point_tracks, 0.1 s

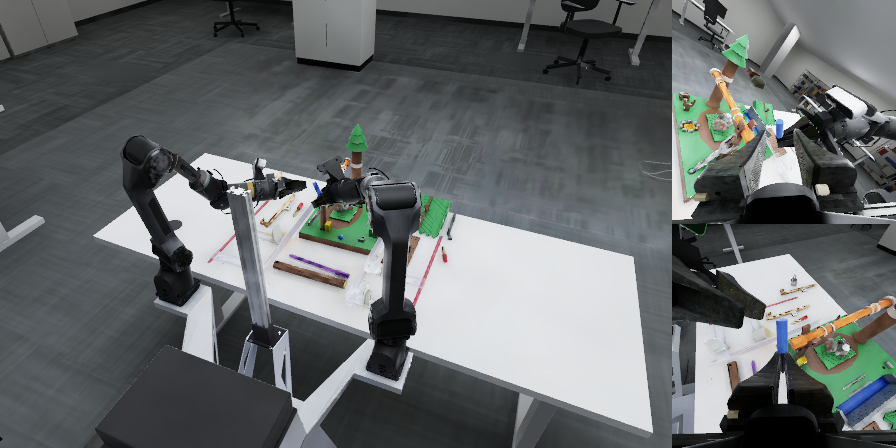R -37 -75 1266, -52 16 84, 72 -43 54, 5. L -102 -108 1251, 93 -14 33, 32 -5 -94, 35. Camera 926, -1 -78 -62
0: (345.9, 188.1, 1.165)
1: (320.0, 199.6, 1.259)
2: (326.4, 196.1, 1.272)
10: (257.6, 190.5, 1.211)
11: (302.2, 184.5, 1.225)
12: (297.4, 187.0, 1.277)

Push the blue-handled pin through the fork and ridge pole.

0: (345.7, 187.0, 1.162)
1: (320.3, 197.8, 1.257)
2: (325.5, 195.0, 1.268)
10: (257.9, 190.6, 1.212)
11: (302.5, 184.7, 1.225)
12: (297.8, 187.2, 1.276)
